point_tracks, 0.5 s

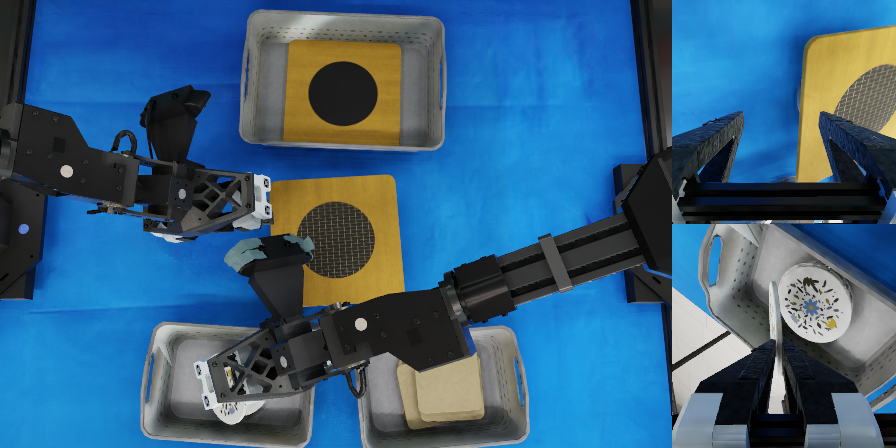R -106 169 663, -55 35 76, 78 -12 62, 3. L -110 -7 731, 45 15 88, 89 -15 -43, 55. Camera 786, 1 -21 -98
0: (295.0, 357.0, 0.572)
1: (231.7, 378.9, 0.656)
2: (250.1, 373.1, 0.670)
10: (179.8, 200.5, 0.626)
11: (272.2, 213.8, 0.715)
12: (222.0, 223.1, 0.748)

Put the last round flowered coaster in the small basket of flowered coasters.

0: (299.7, 355.0, 0.592)
1: (230.1, 379.4, 0.670)
2: (265.8, 368.3, 0.698)
10: (179.7, 200.6, 0.626)
11: (272.4, 213.9, 0.715)
12: (221.8, 223.2, 0.747)
